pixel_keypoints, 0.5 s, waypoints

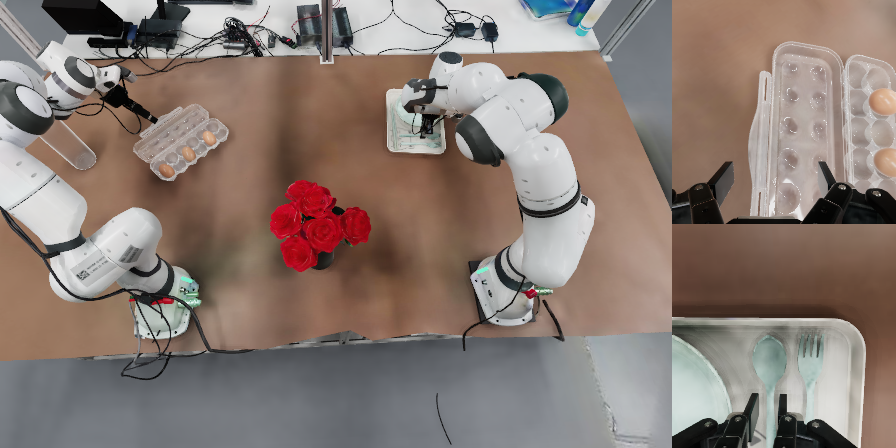R 332 -346 1397, -1 41 91, -5 91 -41, 23. L -674 -386 1338, 46 32 83, 71 42 -56, 80. Camera 1160, 1 -40 -91

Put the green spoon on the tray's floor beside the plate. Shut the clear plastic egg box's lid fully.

R597319468589344472590361469 L301322539336357534324344537
